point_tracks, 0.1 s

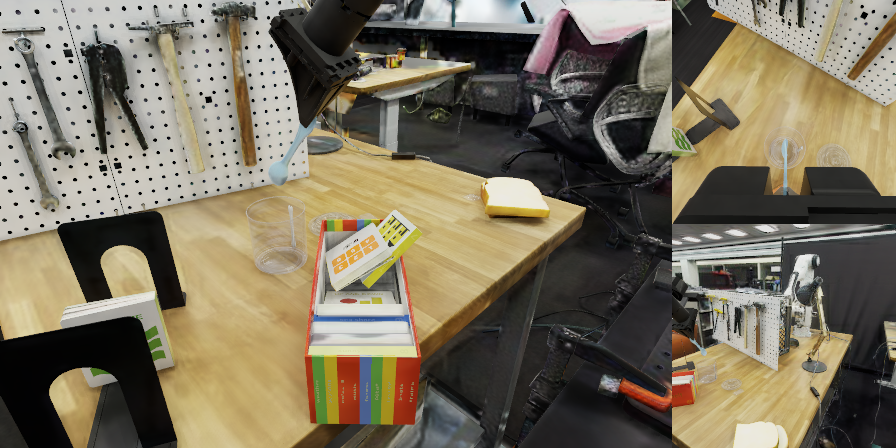R -35 -136 542, -57 50 65, 47 -46 76, 2. Camera 383, -3 -88 -48
0: (366.1, 45.6, 0.464)
1: (304.0, 120.7, 0.534)
2: (313.0, 116.0, 0.551)

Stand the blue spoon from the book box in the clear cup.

0: (364.5, 54.0, 0.469)
1: (305.1, 129.1, 0.539)
2: (313.2, 125.1, 0.554)
